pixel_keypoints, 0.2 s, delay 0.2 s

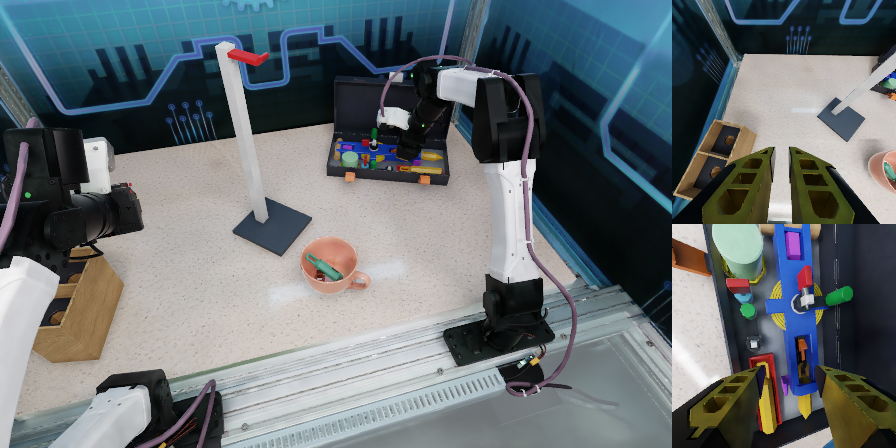R 176 -207 1009, -26 38 89, 20 -88 43, 54. L -329 -25 577, -21 -14 97, 96 -20 18, 14. Camera 694, 0 -66 -75

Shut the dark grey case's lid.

R588322443558364465570335451 L251490500295473499275479501
